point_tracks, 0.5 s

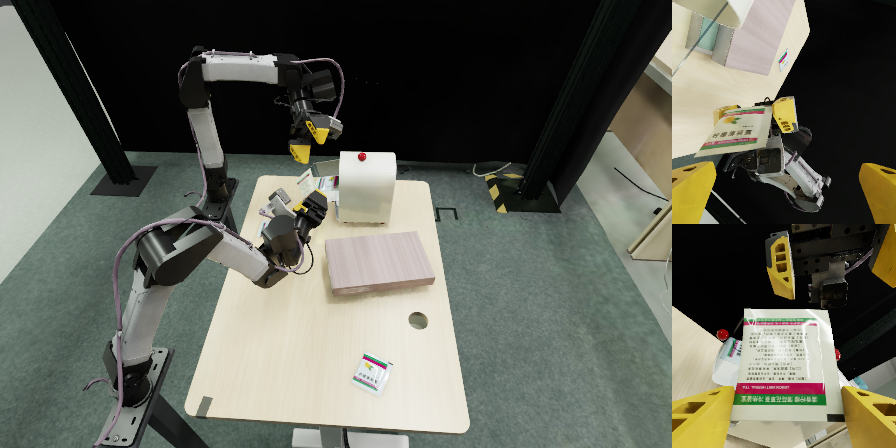R -69 -64 972, 23 -77 60, 59 -38 -72, 68. L -62 -192 969, 23 93 -27, 46 -35 -82, 94. Camera 836, 0 -70 -72
0: (295.8, 235.5, 0.900)
1: (300.7, 206.4, 1.003)
2: (318.8, 191.9, 0.940)
10: (302.5, 110.7, 1.001)
11: (321.5, 138.3, 0.922)
12: (303.8, 160.7, 1.015)

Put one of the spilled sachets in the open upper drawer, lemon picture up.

0: (306.7, 226.6, 0.883)
1: (311.4, 193.9, 0.977)
2: (326.0, 178.9, 0.909)
10: (302.5, 110.7, 1.000)
11: (321.5, 138.3, 0.922)
12: (303.8, 160.8, 1.015)
